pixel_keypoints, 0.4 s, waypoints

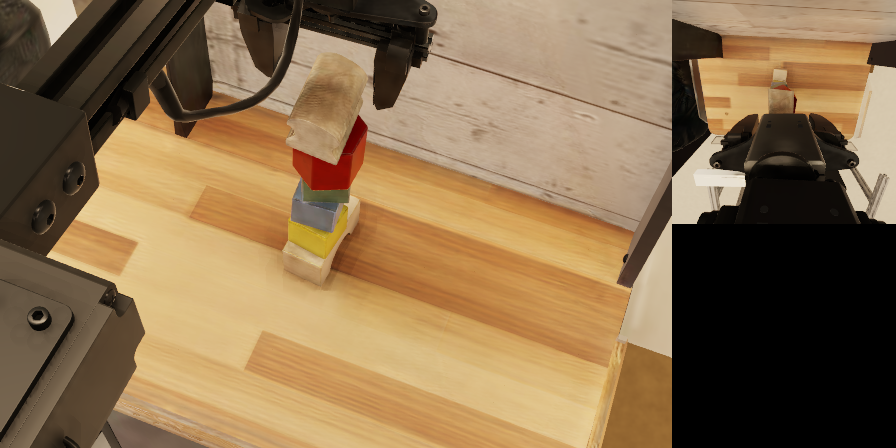R -3 -82 531, 0 50 87, 94 28 -17, 56. Camera 640, 0 -49 -87

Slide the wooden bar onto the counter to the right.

R490082526423234520560291522
